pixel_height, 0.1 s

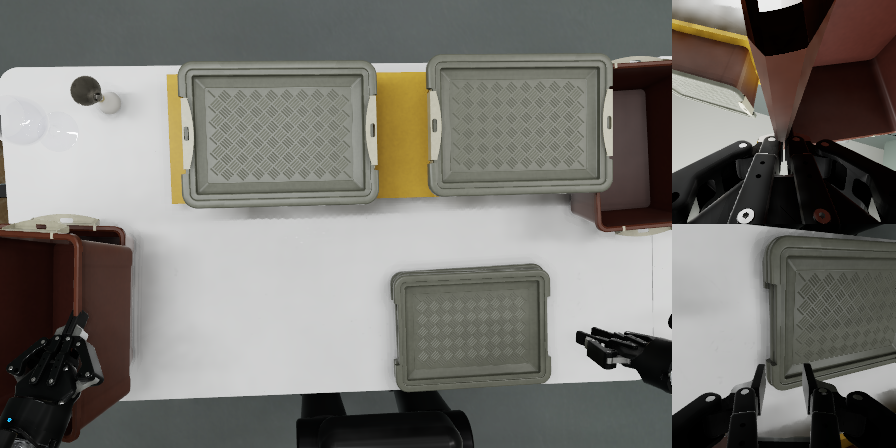R 508 900 -239, -36 93 9, -93 -36 -4, 34. L -285 770 -167, 18 58 79, -96 29 0, 4. Camera 1033, 8 100 -5, 100 -8 0

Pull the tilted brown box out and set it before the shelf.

R590336133500500500499 L102326292504503518496
